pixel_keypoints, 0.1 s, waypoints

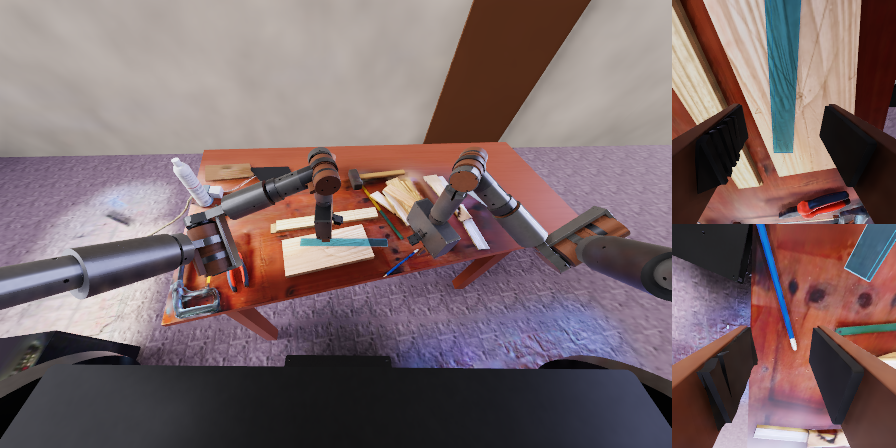R 260 70 682, -3 58 82, -36 -77 53, 36. L -33 23 714, 1 60 80, -2 80 -60, 54. Base. Head 0 53. Camera 678, -1 -60 -80

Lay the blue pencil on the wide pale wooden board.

R585510500578551502568535493 L488475500490523504491499496 B500500500 E500499
